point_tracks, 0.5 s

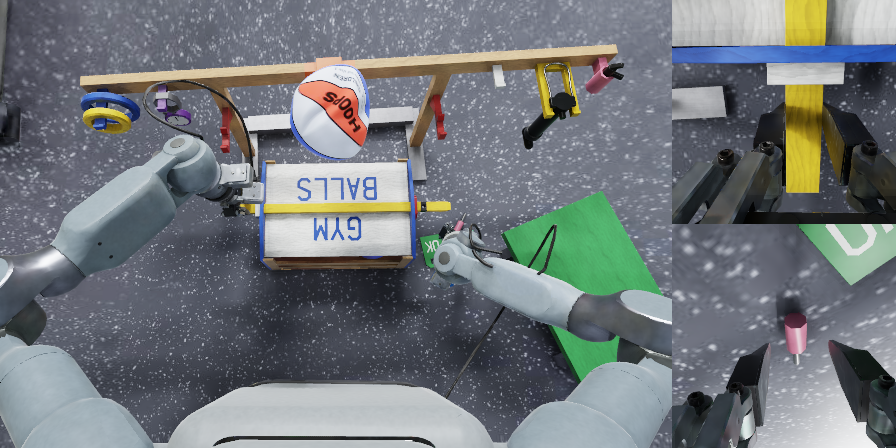R 324 16 1202, 25 -21 94, -86 -50 12, 40. L -210 -37 1085, 17 23 96, 2 97 -23, 22. Camera 1213, -1 -24 -97
0: (458.1, 241.3, 1.089)
1: (468.2, 235.7, 1.198)
2: (448.0, 224.4, 1.206)
10: (228.3, 194.0, 0.970)
11: (247.9, 217.1, 1.080)
12: (248.4, 200.2, 1.090)

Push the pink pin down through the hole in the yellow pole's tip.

0: (457.8, 241.7, 1.092)
1: (467.9, 236.2, 1.202)
2: (447.9, 225.1, 1.209)
10: (228.4, 194.0, 0.970)
11: (248.0, 214.4, 1.082)
12: (248.4, 202.9, 1.088)
